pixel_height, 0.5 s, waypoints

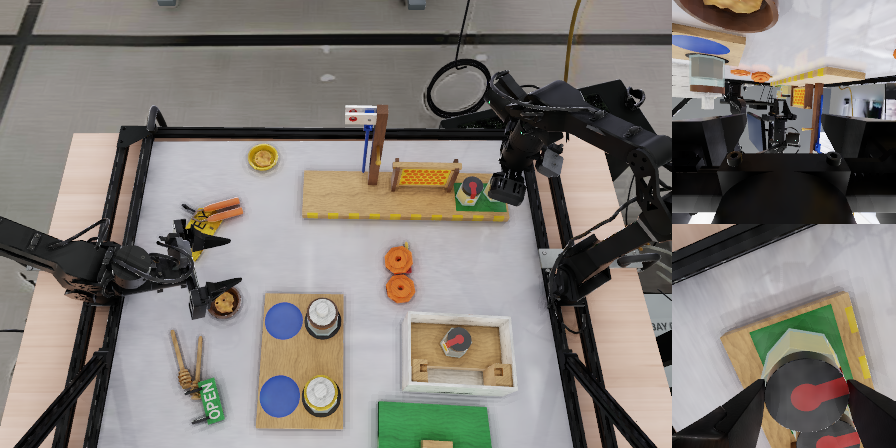R 345 899 523, 1 100 0, -34 0 -94, 43. L -191 897 344, 90 31 31, -34 6 94, 80. Camera 1000, 1 90 43, 100 -1 0

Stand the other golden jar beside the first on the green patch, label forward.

R500184085500500500490
